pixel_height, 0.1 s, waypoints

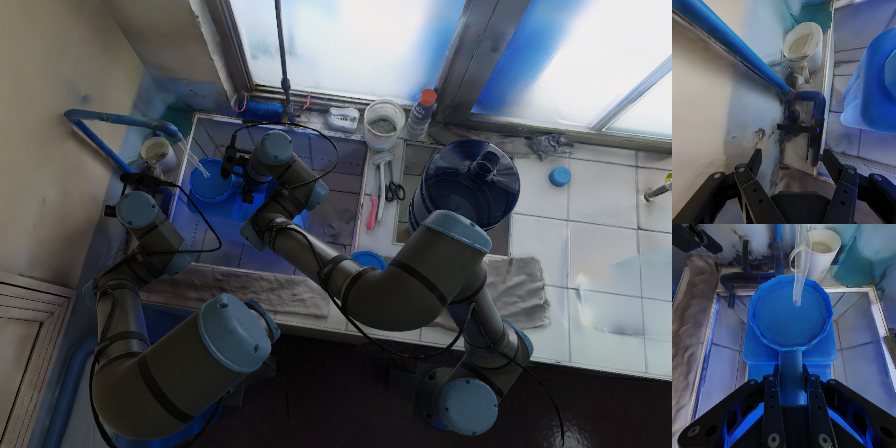R -255 1152 455, -42 91 6, 14 0 99, 33. L -525 1109 360, -39 88 26, 91 41 0, 88. Camera 1245, 0 96 29, 100 0 0

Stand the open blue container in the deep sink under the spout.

R245192067500499500467 L138215135500499500499
